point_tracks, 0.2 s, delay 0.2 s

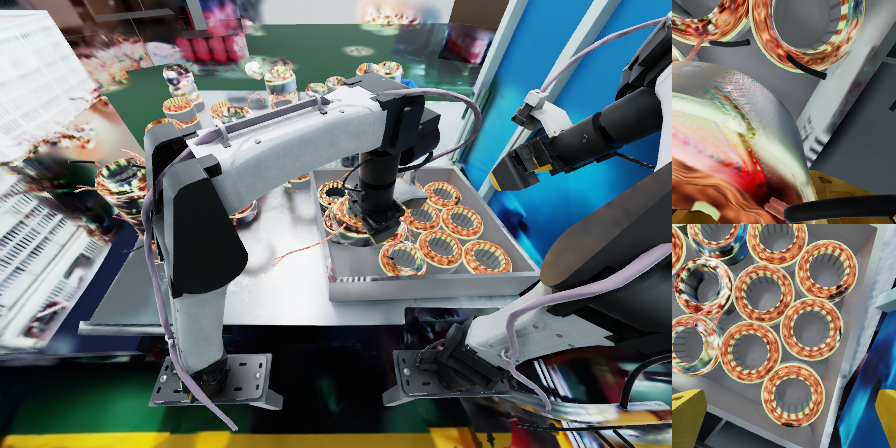R 335 -94 449, -23 24 94, 90 -33 30, 94. L 71 15 473, 6 65 76, 48 65 -59, 25. Camera 567, 1 -64 -77
0: (597.4, 135.5, 0.336)
1: (495.2, 181.8, 0.432)
2: (536.6, 165.4, 0.466)
10: (376.6, 184.2, 0.381)
11: (378.9, 239.6, 0.460)
12: (365.8, 224.1, 0.486)

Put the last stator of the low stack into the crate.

0: (597.3, 135.5, 0.336)
1: (495.1, 181.7, 0.432)
2: (536.5, 165.2, 0.466)
10: (384.2, 213.2, 0.435)
11: (377.3, 254.3, 0.521)
12: (370.9, 248.1, 0.531)
